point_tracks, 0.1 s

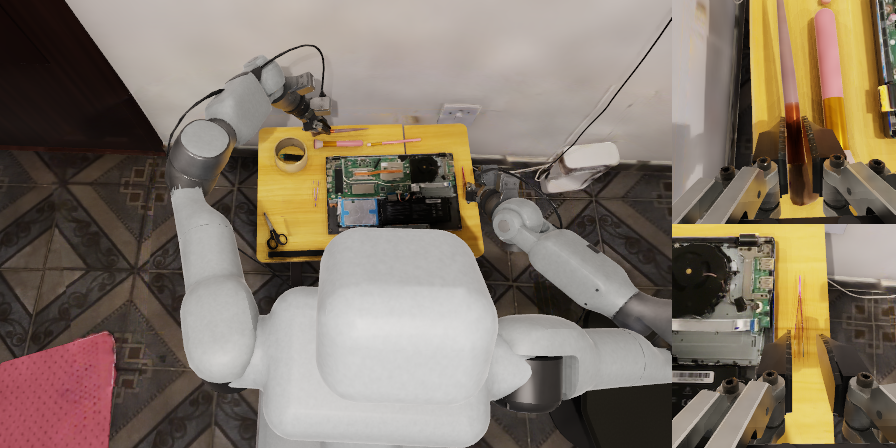R 356 -102 1301, -3 -30 95, 100 -4 2, 20. L -23 -262 1396, 47 25 85, 4 95 -30, 10. Camera 1285, 0 -30 -95
0: (486.9, 196.2, 1.187)
1: (464.7, 185.3, 1.301)
2: (479.8, 184.7, 1.302)
10: (305.8, 111.7, 1.294)
11: (328.1, 135.4, 1.391)
12: (327.7, 125.7, 1.400)

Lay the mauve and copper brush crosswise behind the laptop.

10: (305.7, 113.8, 1.304)
11: (327.7, 135.7, 1.403)
12: (327.5, 129.4, 1.409)
